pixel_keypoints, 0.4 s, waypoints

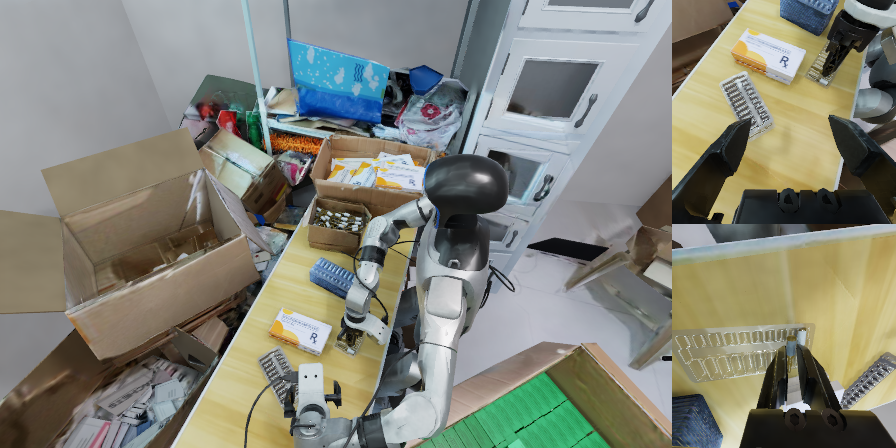R 42 314 928, -7 81 58, -47 49 -73, 9. L -48 358 766, -2 -6 100, 100 -5 2, 82. Camera 920, 0 -68 -74

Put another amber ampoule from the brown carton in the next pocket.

R520632498518673494514681501 L476793500503740500455744500
